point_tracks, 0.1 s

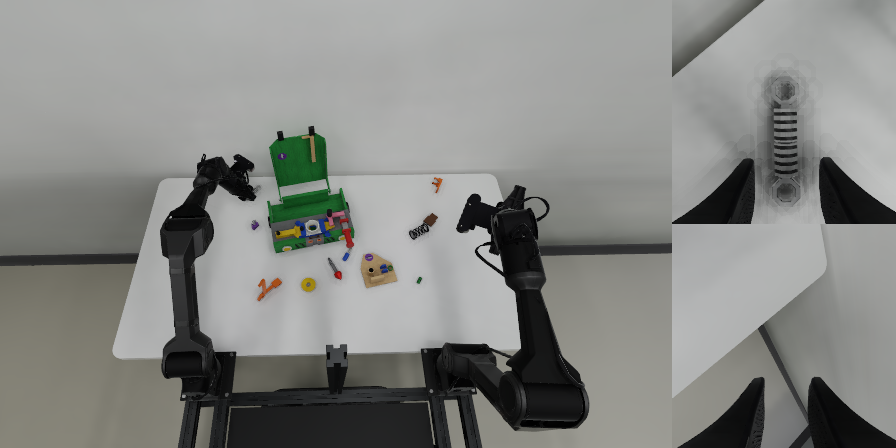R 373 -12 783, 36 -9 93, 29 -93 -20, 23. L -297 -102 1173, 20 24 95, 79 53 -30, 32. Camera 991, 1 -50 -87
0: (507.9, 223.2, 0.671)
1: (499.3, 227.5, 0.787)
2: (506.7, 209.6, 0.778)
10: (229.8, 180.6, 1.059)
11: (252.8, 197.4, 1.165)
12: (241.7, 189.6, 1.181)

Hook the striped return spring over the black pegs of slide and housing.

0: (508.0, 223.3, 0.671)
1: (499.4, 227.4, 0.787)
2: (506.7, 209.7, 0.778)
10: (231.8, 181.7, 1.070)
11: (254.6, 198.3, 1.176)
12: (243.3, 190.4, 1.192)
